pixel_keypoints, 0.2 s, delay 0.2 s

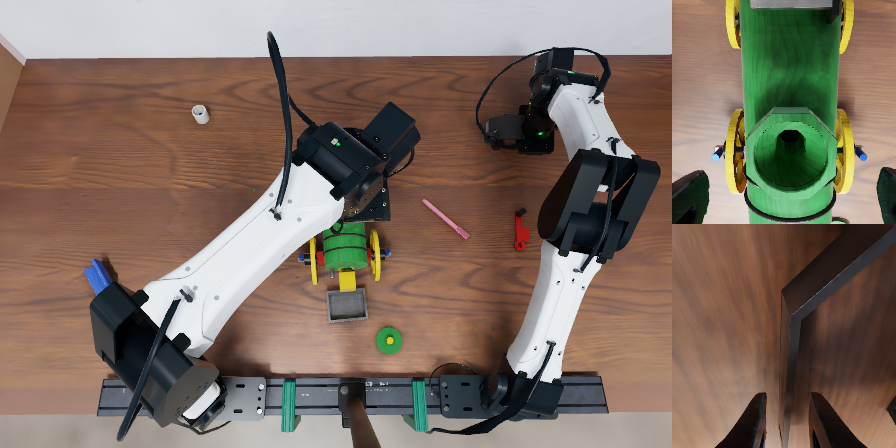R 428 -177 874, 27 19 94, 10 -98 16, 17. L 13 -29 629, 0 9 100, 100 -7 1, 80. Camera 794, 0 -34 -94

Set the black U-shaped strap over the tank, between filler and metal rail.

R700352512689395511690376510 L510454500538470500479476500
